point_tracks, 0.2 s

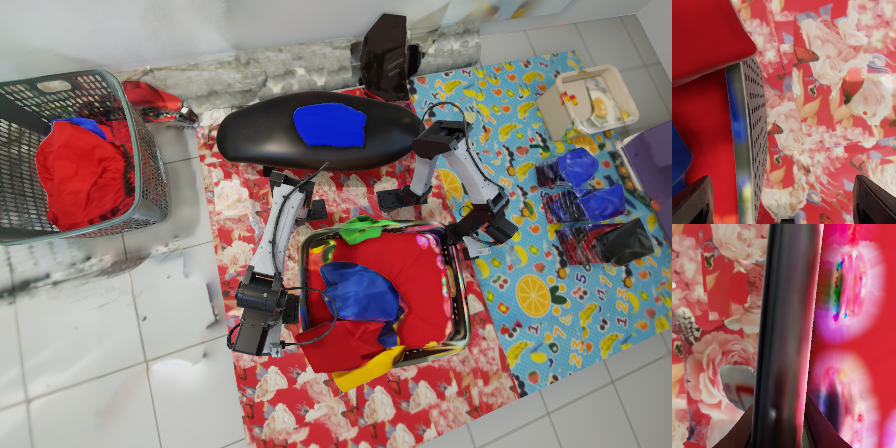R 404 69 901, -21 56 80, -91 19 -37, 17. L -147 240 666, 3 48 88, -100 5 1, 69. Camera 1160, 13 -17 -98
0: (469.0, 224.7, 0.805)
1: (451.5, 242.1, 0.908)
2: (443.9, 244.2, 0.894)
10: (269.2, 305.5, 0.561)
11: (264.5, 314.6, 0.666)
12: (297.6, 313.2, 0.666)

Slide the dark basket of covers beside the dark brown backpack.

0: (474.5, 225.2, 0.781)
1: (456.0, 246.0, 0.875)
2: (451.6, 247.0, 0.869)
10: (269.2, 305.4, 0.561)
11: (264.5, 314.7, 0.666)
12: (297.7, 313.2, 0.666)
